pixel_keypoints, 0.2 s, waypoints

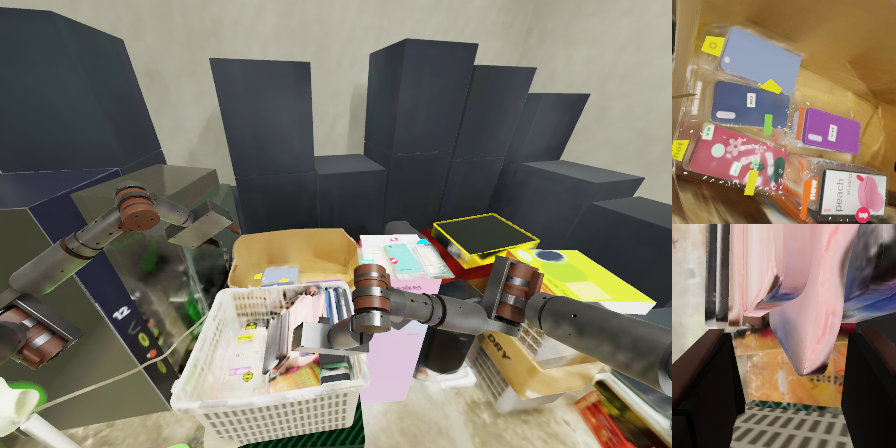R -52 301 564, -38 53 76, 92 24 29, 31. L -354 41 734, 27 36 89, 83 -56 -2, 72. Base. Camera 1416, 0 -87 -49

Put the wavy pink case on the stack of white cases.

R499671503471681501487684498 L360499500 B500500500
